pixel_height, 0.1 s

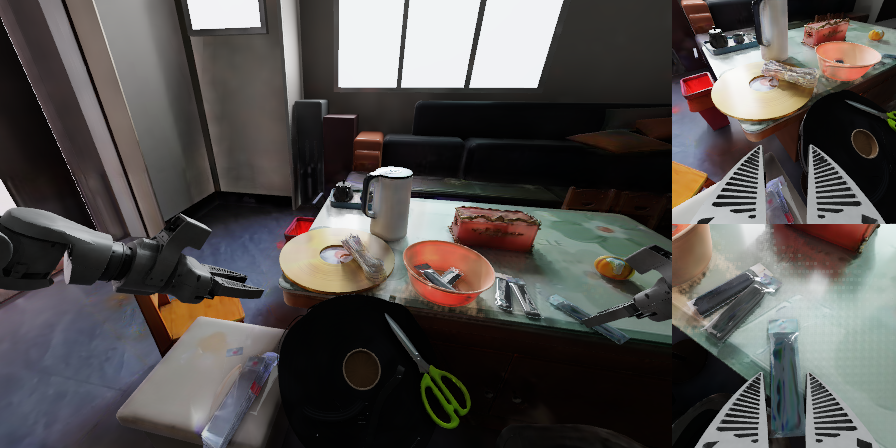R 642 507 486, -18 88 44, 93 0 37, 53. L -190 388 465, 52 65 56, 73 0 -69, 56. Base. Camera 531, 0 45 89, 100 0 0

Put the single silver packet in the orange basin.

R598321018499500500501 L248286142500500500502 B500500500
